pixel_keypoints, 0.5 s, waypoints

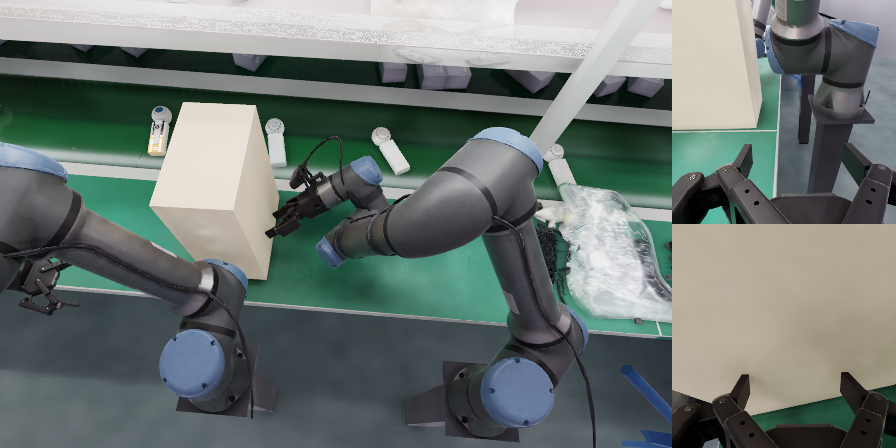R -174 5 1051, -84 43 33, 6 -53 85, 88. L -561 137 894, 93 23 28, -8 88 -46, 88. Camera 1015, 2 -46 -89

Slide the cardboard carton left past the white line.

R458468492417516492426484493
